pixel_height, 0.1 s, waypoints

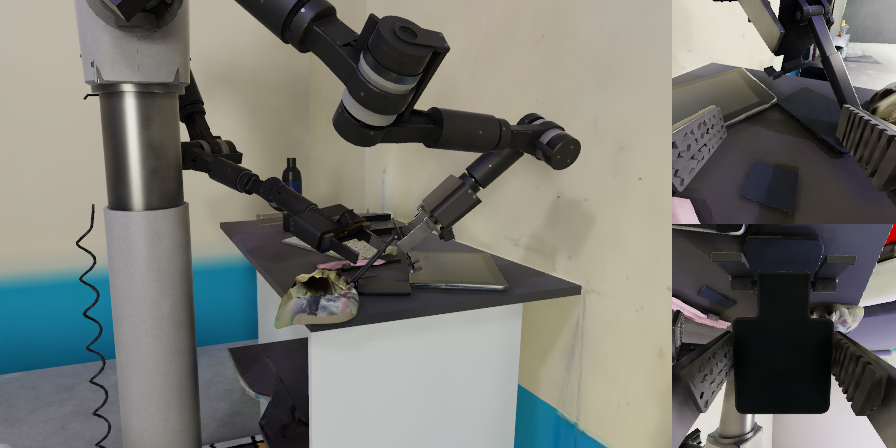R 121 205 943, -74 68 3, -5 0 -100, 64. L 59 244 1025, 71 34 -62, -67 6 -74, 80. Camera 301, 0 18 98, 100 0 0

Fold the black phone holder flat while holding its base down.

R404240096500502500481 L367252054500499500500
